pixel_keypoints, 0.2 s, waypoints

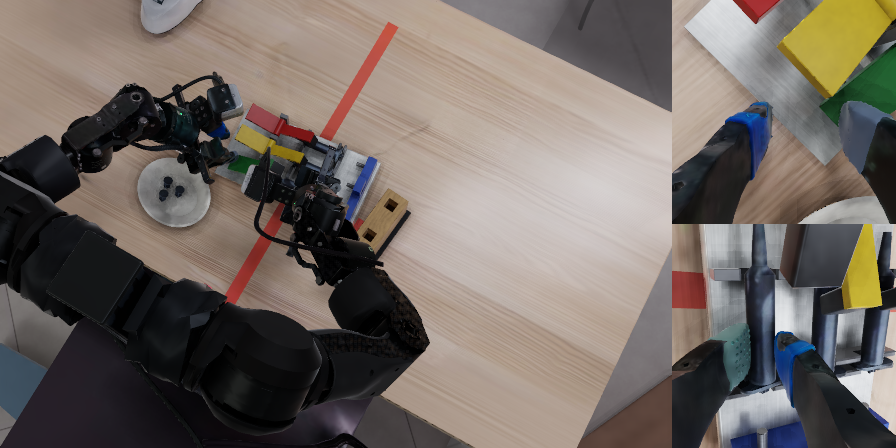R -47 -49 1395, -13 -21 97, 38 -91 -15, 13. L -162 -117 1415, 54 15 83, 35 86 -38, 33. Camera 1370, 0 -26 -96

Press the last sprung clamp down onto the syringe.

R478477501463474501474432500 L340357500399408499387361501
